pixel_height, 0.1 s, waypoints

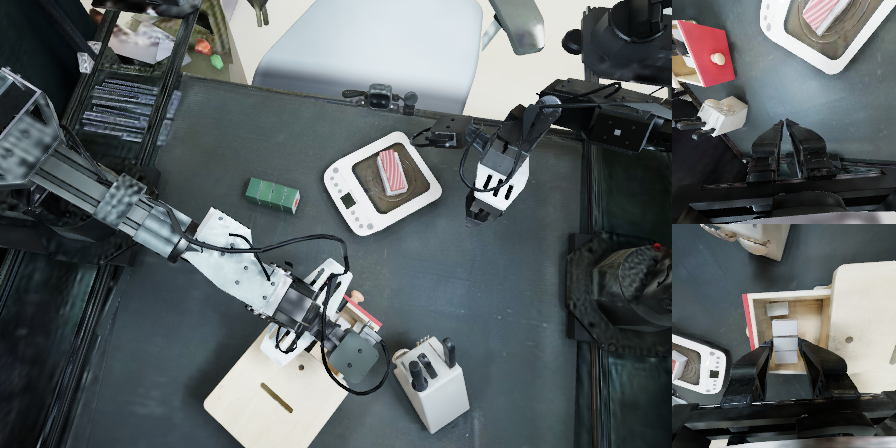R -14 659 48, 27 96 -8, -63 11 -77, 36. L 212 615 196, -20 92 -34, 48 39 79, 0. Camera 745, 0 96 30, 100 0 0

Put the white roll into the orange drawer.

R327322073501500500489 L472221129500500500500
